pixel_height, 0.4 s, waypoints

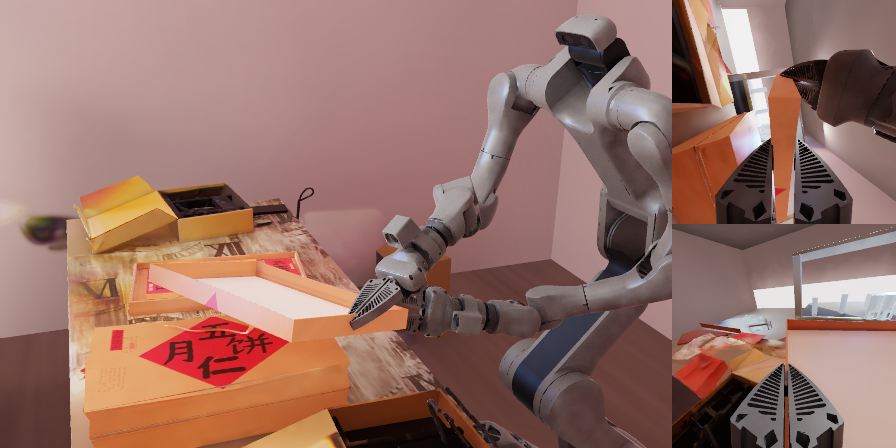R 33 636 1232, -65 40 -64, -67 10 74, 3. L 76 684 1383, -95 -20 -25, 14 -96 24, 38. Base. Camera 919, 0 34 94, 100 0 0

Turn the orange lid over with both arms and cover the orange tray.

R348310299494503500497 L370302244495503501462 B500500500
